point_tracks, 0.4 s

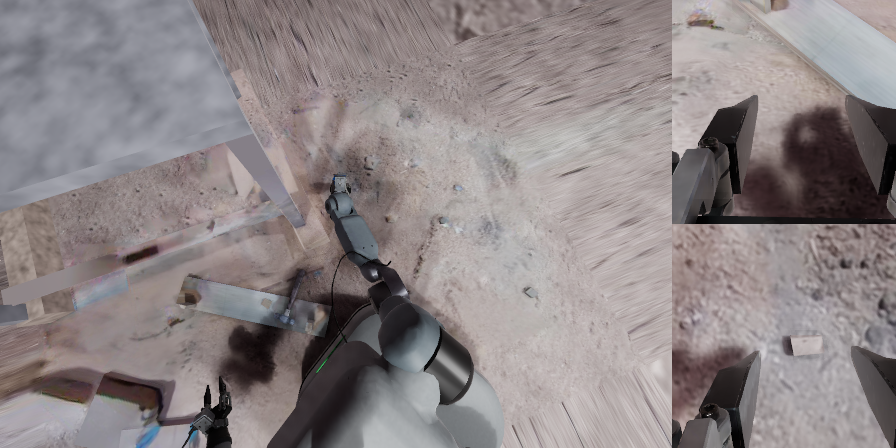R 24 -193 1163, 5 -41 91, 100 6 -2, 49. L -420 551 837, -45 -51 74, 81 -57 10, 47. Camera 1170, -1 -23 -97
0: (340.3, 191.0, 1.054)
1: (333.9, 183.3, 1.164)
2: (348.3, 184.1, 1.162)
10: (217.3, 422.2, 0.749)
11: (222.6, 377.5, 0.840)
12: (205.8, 389.9, 0.834)

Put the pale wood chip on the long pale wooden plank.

0: (340.6, 190.7, 1.060)
1: (334.5, 183.2, 1.170)
2: (348.8, 184.3, 1.169)
10: (217.2, 422.3, 0.749)
11: (222.4, 377.6, 0.840)
12: (205.9, 389.8, 0.834)
